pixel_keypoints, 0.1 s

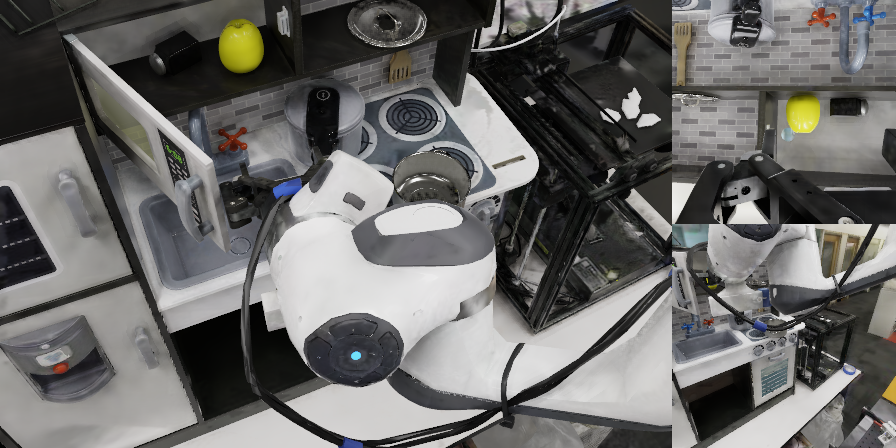R -63 -69 802, -23 -47 85, -96 23 -14, 79. Camera 1399, 0 -60 -80

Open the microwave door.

R419507483454420487364442489
